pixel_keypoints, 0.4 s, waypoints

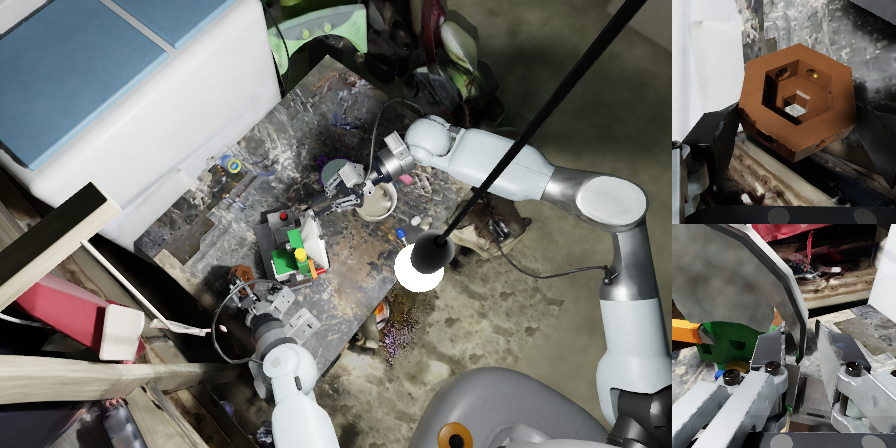R -57 -24 912, -85 51 9, -47 -83 29, 18. L -217 138 967, -47 -42 78, 42 67 61, 68. Camera 1099, 0 -33 -94

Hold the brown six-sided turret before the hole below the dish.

R521440500479496499469471501 L443673503428637490425613523
